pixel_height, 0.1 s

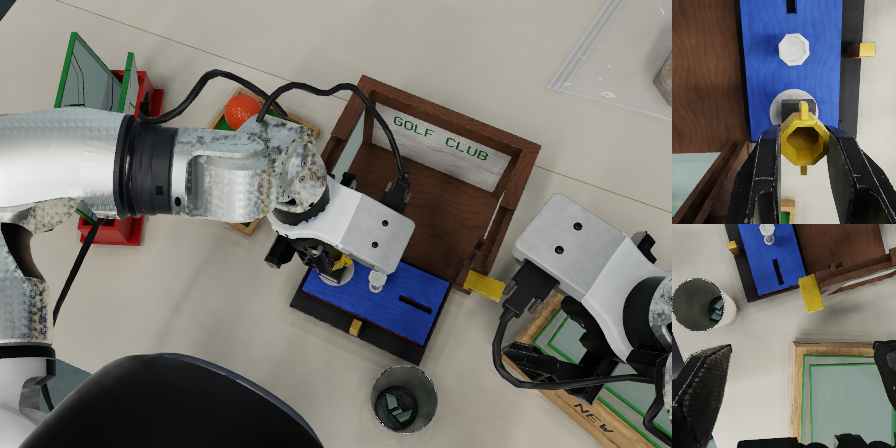R 158 489 120, -32 91 27, 65 0 76, 83. L -4 599 201, 24 96 -12, -43 0 -90, 24. Camera 681, 0 93 36, 100 0 0

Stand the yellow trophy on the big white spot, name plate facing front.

R544309192500500500501 L330251090500499501524
